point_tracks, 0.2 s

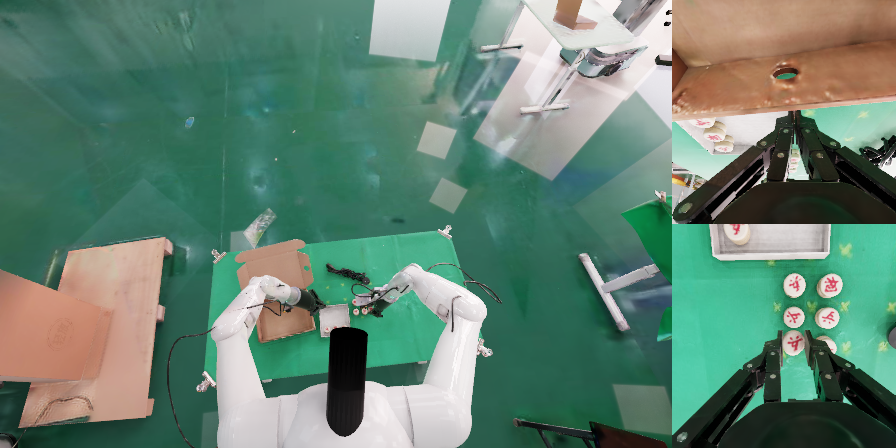R 152 374 1375, -22 48 85, -9 -87 48, 24. L -57 370 1413, 46 38 80, -9 -88 47, 2. Camera 1442, -2 -48 -88
0: (379.8, 301.7, 1.274)
1: (371.2, 314.2, 1.365)
2: (369.8, 304.2, 1.386)
10: (309.3, 301.1, 1.317)
11: (323.3, 303.7, 1.418)
12: (323.6, 308.5, 1.408)

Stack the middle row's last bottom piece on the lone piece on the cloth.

0: (382.5, 301.5, 1.282)
1: (373.7, 313.6, 1.373)
2: (372.4, 304.4, 1.393)
10: (309.2, 301.2, 1.317)
11: (323.2, 303.9, 1.417)
12: (323.5, 308.3, 1.408)
